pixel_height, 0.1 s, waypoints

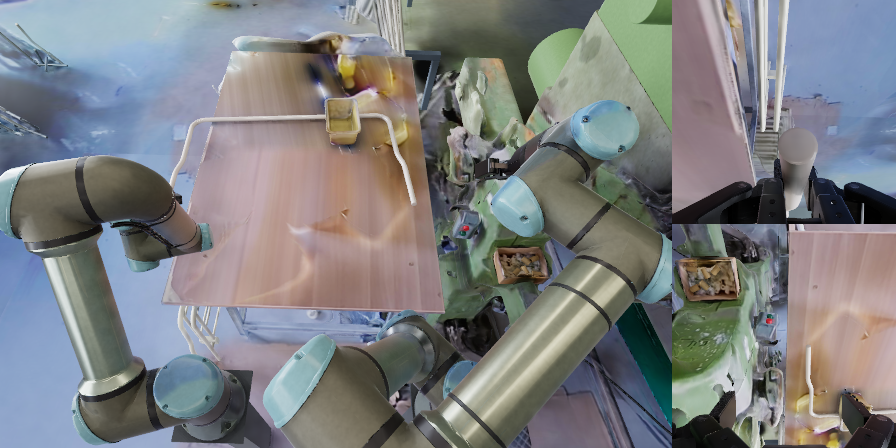R 353 623 533, 1 88 48, -100 -1 2, 88. L -512 1036 794, -2 69 73, -100 0 -2, 18. Camera 1084, 2 83 56, 100 -2 0

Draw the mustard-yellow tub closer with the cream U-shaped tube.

L168202048502501499482
